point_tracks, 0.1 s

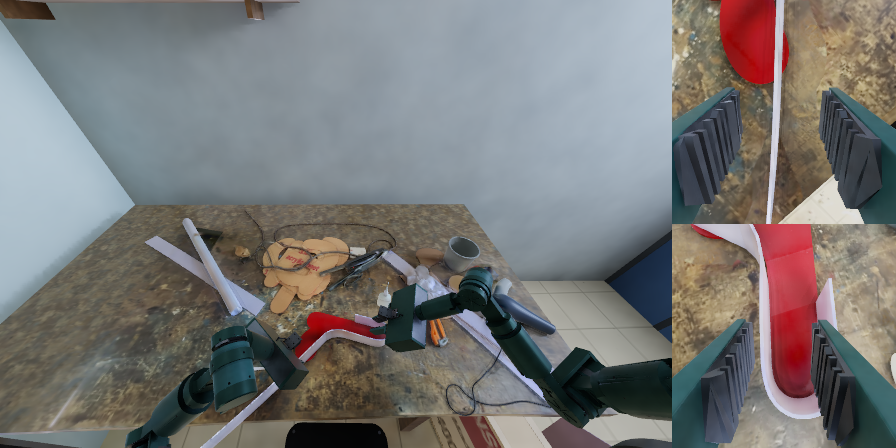R 119 298 660, -53 50 69, 32 -64 70, 29. L -114 354 592, 19 58 79, 73 46 -51, 39. Base. Camera 775, 0 -75 -66
0: (407.0, 316.7, 0.577)
1: (374.9, 333.5, 0.642)
2: (378.1, 317.6, 0.677)
10: (274.5, 352.6, 0.497)
11: (300.2, 366.9, 0.577)
12: (286.0, 349.8, 0.607)
base: (0.000, 0.000, 0.000)

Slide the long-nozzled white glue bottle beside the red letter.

0: (422.8, 313.1, 0.579)
1: (384.5, 334.6, 0.627)
2: (389.4, 305.9, 0.690)
10: (276.8, 346.8, 0.488)
11: (306.8, 370.0, 0.557)
12: (282.4, 341.2, 0.607)
base: (0.000, 0.000, -0.002)
